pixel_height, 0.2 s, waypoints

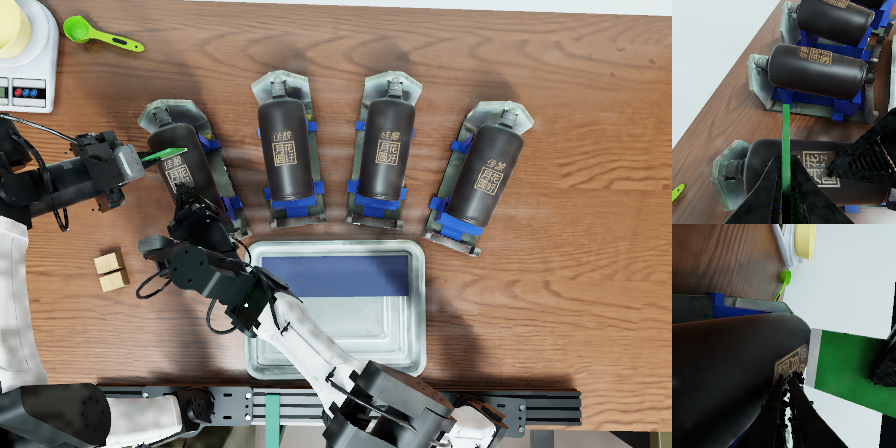R -245 711 86, -51 31 80, -23 -95 22, 0. L -268 645 125, 71 57 41, 34 22 -91, 4. Camera 851, 0 100 4, 100 0 0

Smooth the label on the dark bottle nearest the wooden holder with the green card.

R185191136499500498500 L147148203500500506496
